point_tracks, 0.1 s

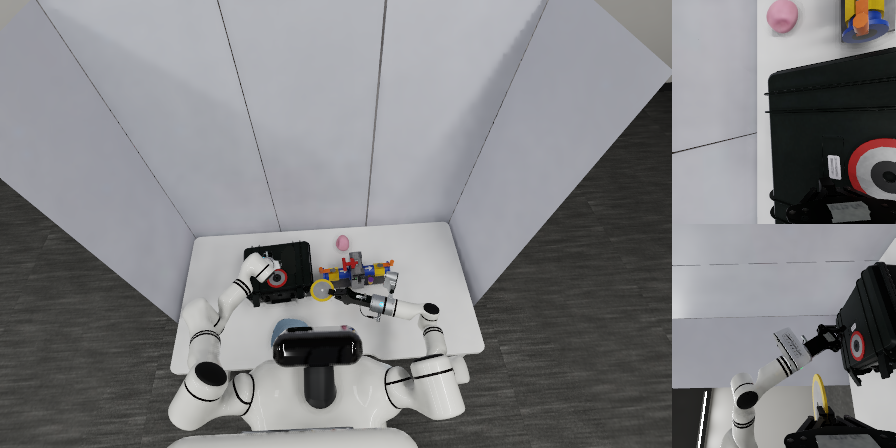R -16 229 1164, -97 -20 15, 2 55 83, 3. L -255 151 1376, -9 4 100, 13 99 -3, 0. Camera 1376, -2 -56 -83
0: (366.6, 301.0, 1.146)
1: (331.3, 291.2, 1.154)
2: (331.5, 293.9, 1.174)
10: (268.2, 264.6, 1.257)
11: (271.7, 264.9, 1.376)
12: (271.1, 259.8, 1.376)

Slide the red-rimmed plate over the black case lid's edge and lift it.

0: (366.6, 300.9, 1.146)
1: (331.2, 291.4, 1.155)
2: (331.4, 293.7, 1.172)
10: (270.8, 264.7, 1.255)
11: (275.0, 265.9, 1.374)
12: (274.4, 260.8, 1.375)
